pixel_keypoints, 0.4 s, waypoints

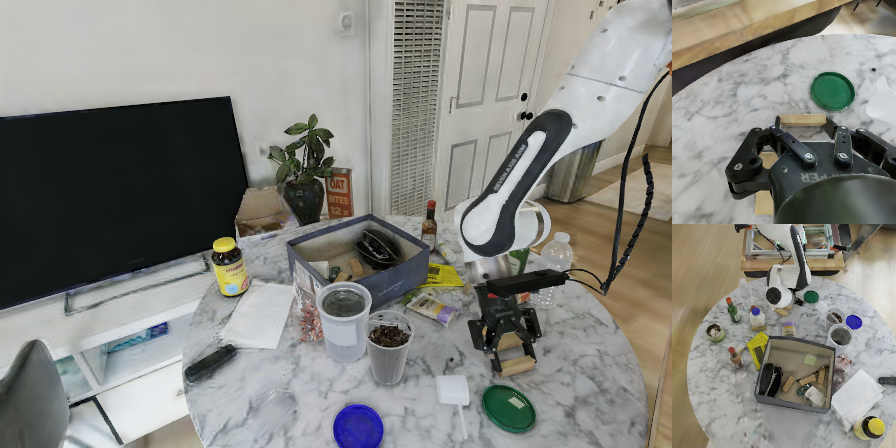R 360 283 651, 19 96 -19, -97 15 -19, 75. Camera 577, -5 -89 -45

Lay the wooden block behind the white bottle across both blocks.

R654587479690664482663676524
